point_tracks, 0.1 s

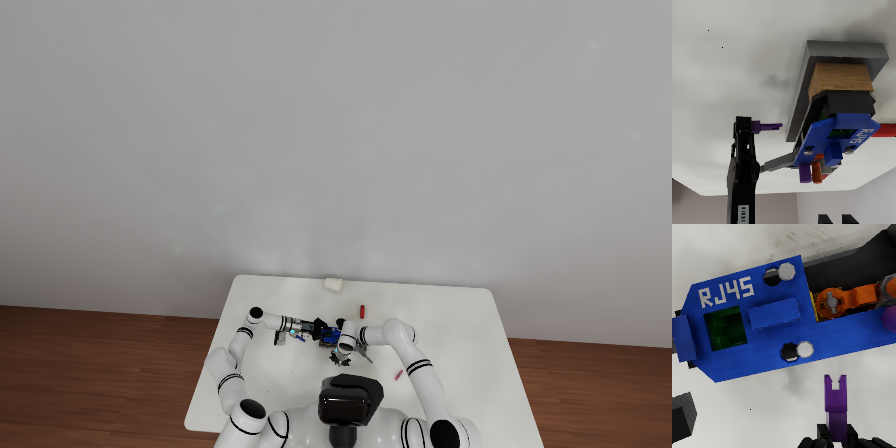R 11 601 1180, -10 66 74, 94 31 -15, 13. L -30 455 1152, 91 29 28, 6 -78 62, 14. Camera 1338, 0 -66 -75
0: (341.8, 354.3, 1.091)
1: (335.0, 361.2, 1.182)
2: (342.2, 364.2, 1.178)
10: (302.0, 326.3, 1.118)
11: (329.2, 327.5, 1.163)
12: (328.6, 335.7, 1.142)

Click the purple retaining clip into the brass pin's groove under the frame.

0: (340.6, 356.5, 1.088)
1: (337.9, 361.7, 1.185)
2: (342.1, 363.8, 1.180)
10: (302.0, 326.2, 1.119)
11: (329.2, 327.4, 1.162)
12: (328.6, 335.5, 1.142)
